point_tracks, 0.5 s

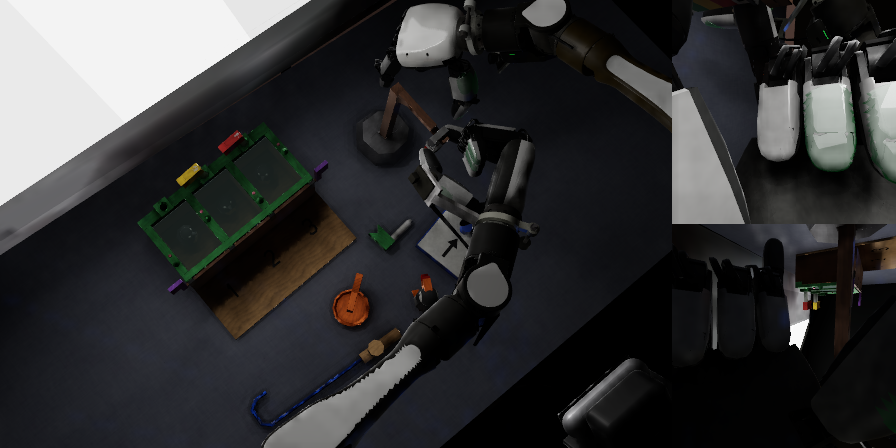R 129 -197 1231, -24 74 63, 89 43 -16, 95, tips 25 134 70, 27 12 78, 19 75 5, 35 73 -7, 50 72 -24. L 136 -106 1083, -47 -32 83, 69 -72 11, 26, tips 39 -104 66, 38 -52 69, 19 -76 8, 34 -74 -5, 46 -74 -24. Camera 1218, 0 -22 -97
0: (448.1, 21.6, 1.156)
1: (387.7, 77.6, 1.241)
2: (456.8, 108.5, 1.222)
3: (0.025, 0.134, 0.070)
4: (0.027, 0.012, 0.078)
5: (0.019, 0.075, 0.005)
6: (0.035, 0.073, -0.007)
7: (0.050, 0.072, -0.024)
10: (495.5, 167.8, 0.984)
11: (450.6, 131.6, 1.086)
12: (427.0, 156.4, 1.081)
13: (0.039, -0.104, 0.066)
14: (0.038, -0.052, 0.069)
15: (0.019, -0.076, 0.008)
16: (0.034, -0.074, -0.005)
17: (0.046, -0.074, -0.024)

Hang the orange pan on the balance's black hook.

0: (448.2, 21.6, 1.156)
1: (387.7, 77.6, 1.241)
2: (456.9, 108.5, 1.222)
10: (495.6, 168.0, 0.985)
11: (456.1, 125.7, 1.087)
12: (421.5, 162.0, 1.080)
13: (0.038, -0.111, 0.066)
14: (0.038, -0.045, 0.070)
